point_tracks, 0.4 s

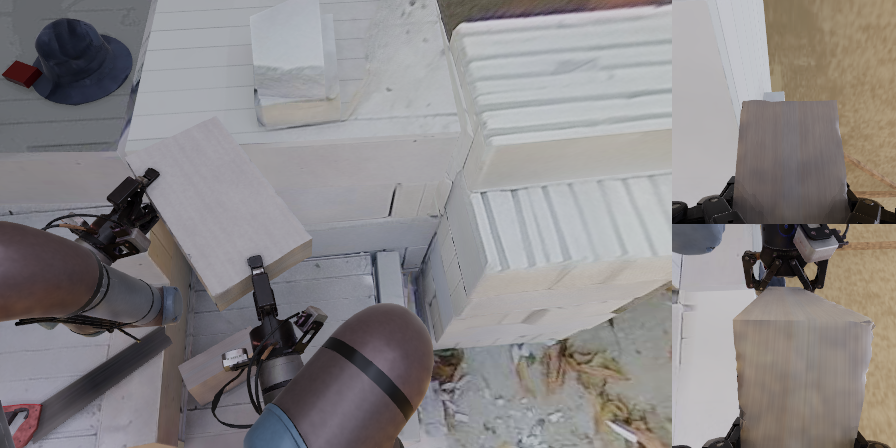R -144 78 857, -28 -86 43, 8 -47 -88, 74. L -348 -80 934, 51 -74 44, 7 -47 -88, 74. Camera 1480, 2 -48 -88
0: (271.6, 330.4, 0.806)
1: (258.4, 276.7, 0.898)
2: (255.0, 256.7, 0.816)
10: (116.6, 228.9, 0.882)
11: (153.4, 170.1, 0.893)
12: (165.7, 196.0, 0.975)

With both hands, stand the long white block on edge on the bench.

0: (283.8, 343.1, 0.806)
1: (265.2, 285.8, 0.880)
2: (265.9, 274.3, 0.835)
10: (118.8, 243.4, 0.864)
11: (158.9, 189.4, 0.900)
12: (164.0, 204.5, 0.947)
